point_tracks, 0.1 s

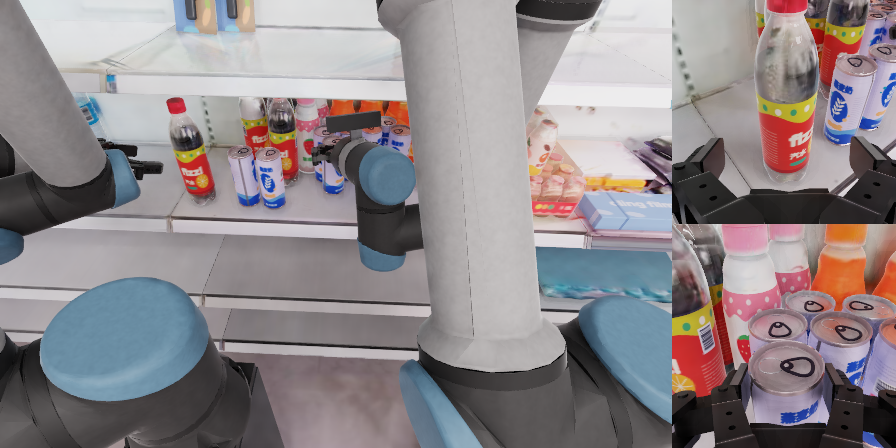R -3 -163 735, -27 -34 90, 96 -19 22, 48. L -356 -121 641, 55 -12 82, 78 43 -46, 85. Camera 501, 1 -73 -69
0: (352.3, 157.3, 0.627)
1: (319.4, 150.1, 0.728)
2: (349.6, 145.7, 0.743)
10: (68.5, 156.4, 0.542)
11: (160.6, 169.2, 0.617)
12: (131.2, 149.7, 0.665)

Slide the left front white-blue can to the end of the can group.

0: (351.9, 155.4, 0.625)
1: (328.0, 147.3, 0.730)
2: (340.5, 145.5, 0.736)
10: (68.5, 156.3, 0.541)
11: (160.7, 169.2, 0.617)
12: (131.2, 149.7, 0.664)
